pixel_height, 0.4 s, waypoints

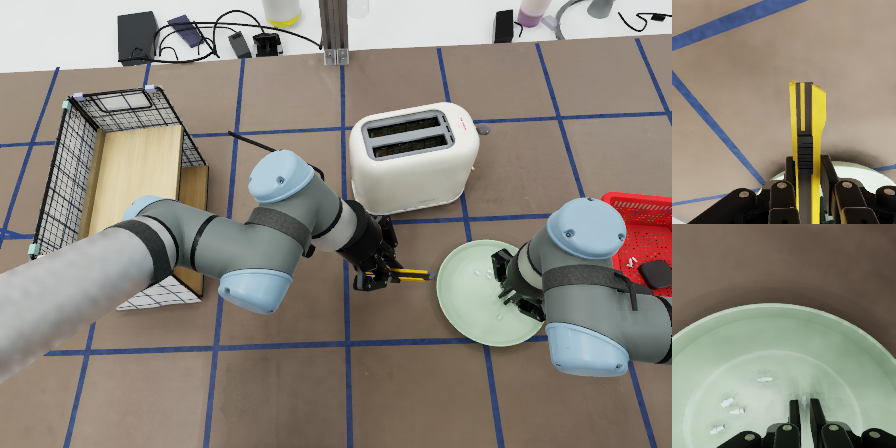R 264 778 216, 0 100 0, 47 0 -88, 11. L 58 714 244, 48 87 -15, 30 0 95, 20. Camera 799, -5 90 43, 100 6 0

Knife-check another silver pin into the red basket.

R508297018500500500489 L394272085500500500480
